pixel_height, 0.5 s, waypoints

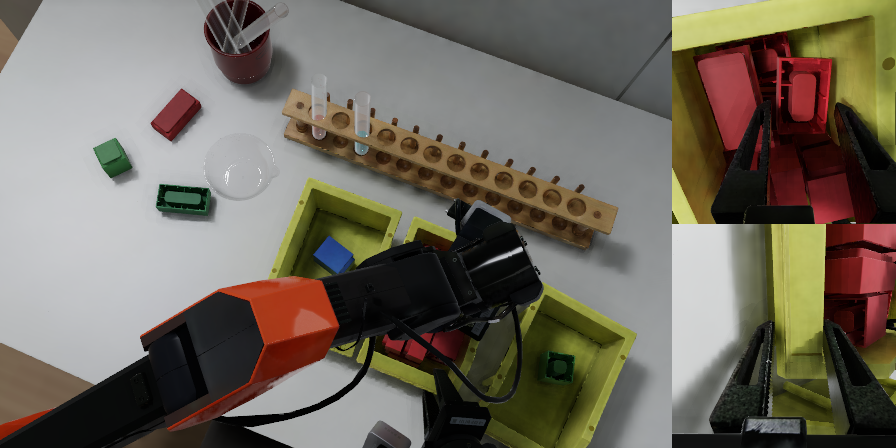R 111 894 66, -14 59 79, 25 -75 61, 27. L 138 877 173, 27 93 23, 83 -11 -54, 37. Camera 937, 0 96 28, 100 0 0

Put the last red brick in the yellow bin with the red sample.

R434388043500500500487 L454268138504500494499
